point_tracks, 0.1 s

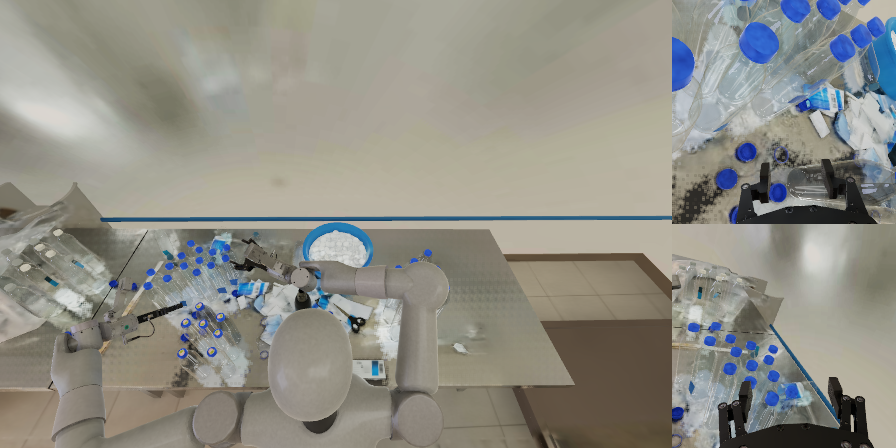R -321 96 925, -89 -29 35, 40 -87 29, 71. L -598 310 1012, 42 -5 91, 84 -34 -41, 49. Camera 1115, 2 -69 -72
0: (269.1, 264.9, 0.883)
1: (233.6, 264.9, 0.912)
2: (247.1, 240.6, 0.938)
10: (138.6, 320.0, 0.903)
11: (179.3, 306.0, 0.998)
12: (168.0, 310.1, 1.026)

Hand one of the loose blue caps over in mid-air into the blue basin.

0: (269.2, 264.9, 0.883)
1: (233.7, 264.9, 0.912)
2: (247.1, 240.6, 0.938)
10: (138.8, 322.0, 0.907)
11: (179.2, 308.6, 1.003)
12: (166.8, 311.6, 1.030)
